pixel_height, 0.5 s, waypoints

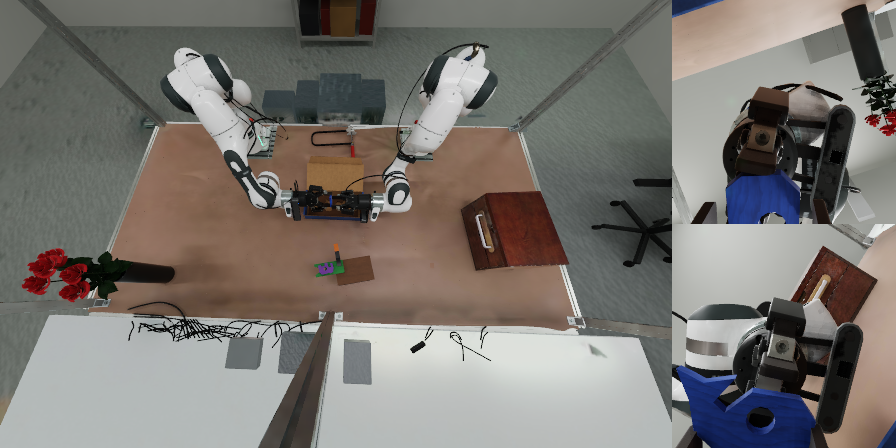R -37 846 396, 100 -1 -3, -1 87 -50, 62. L -23 845 384, -100 0 1, -1 -30 -95, 55. Camera 1063, -1 95 31, 100 1 0

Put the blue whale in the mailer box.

R331199218500500500459 L333202217500500499461
